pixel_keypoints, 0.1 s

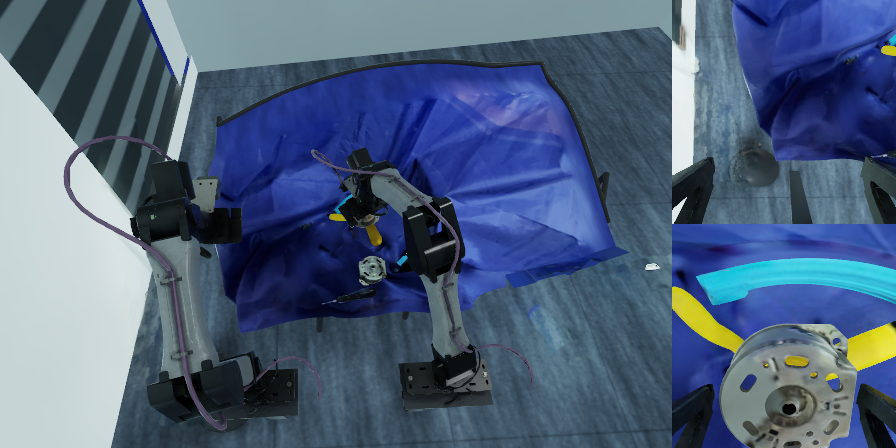R 79 -34 1111, -6 32 94, 82 -52 23, 90. L -253 8 789, -1 4 100, 100 -4 1, 90. Camera 992, -1 -51 -86

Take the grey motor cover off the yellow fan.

R533461504512498503541471504
